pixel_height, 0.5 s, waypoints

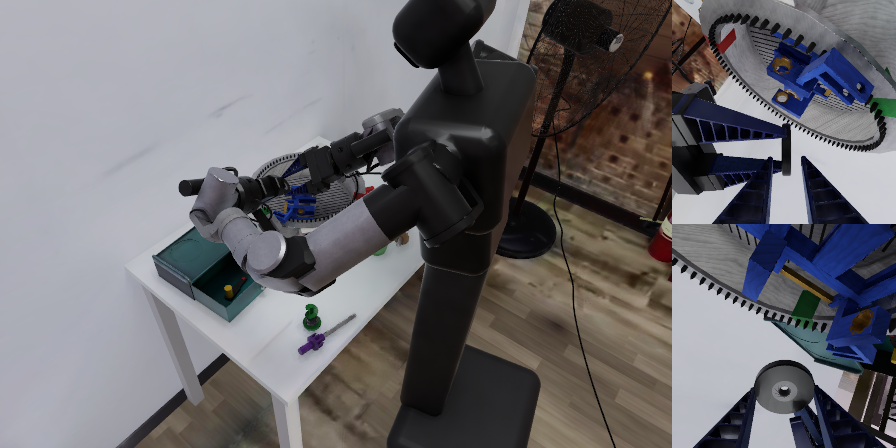R -124 857 1032, -82 57 4, 27 45 -85, 48. L -142 849 1009, 41 55 72, -83 56 4, 26. Camera 1044, 0 70 72, 100 -1 0

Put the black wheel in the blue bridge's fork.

R287185187500500500456 L280189191500500500474
